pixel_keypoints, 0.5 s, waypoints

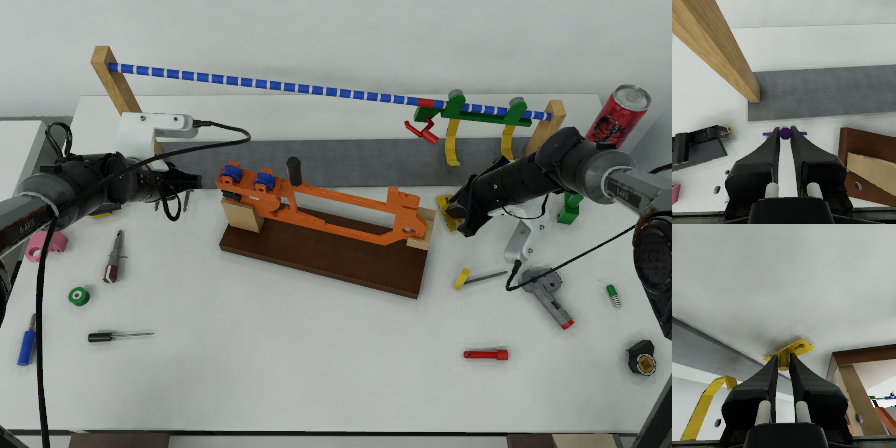R 192 -29 797, -42 22 88, -51 74 -43, 12. L -262 -67 779, 4 -7 100, 100 4 -4, 12. Camera 705, -1 -50 -87

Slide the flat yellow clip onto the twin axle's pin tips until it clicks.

R679423464626450467621464474 L300435500340437501328436500
